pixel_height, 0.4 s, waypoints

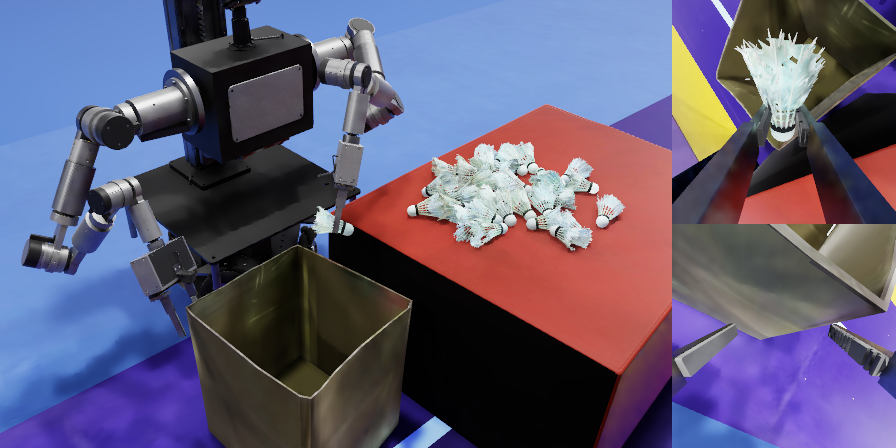R -308 985 1069, 39 83 -41, -24 -34 -91, 92. L 0 793 1153, -18 89 -42, -3 42 91, 20. Camera 1318, 0 56 83, 100 0 0

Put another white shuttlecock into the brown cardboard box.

R191322334 L298228535484516508497
